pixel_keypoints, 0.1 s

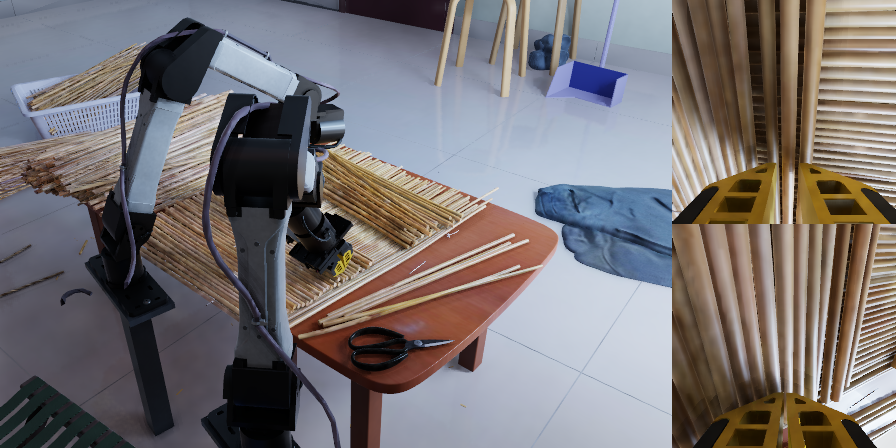R 6 71 1090, 38 55 74, 62 -75 23, 0. L -91 -23 1239, -9 91 41, 70 -23 67, 11. Camera 671, 0 -85 -53

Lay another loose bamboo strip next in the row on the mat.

R474512503495576502502564503 L459398500463479503447487497
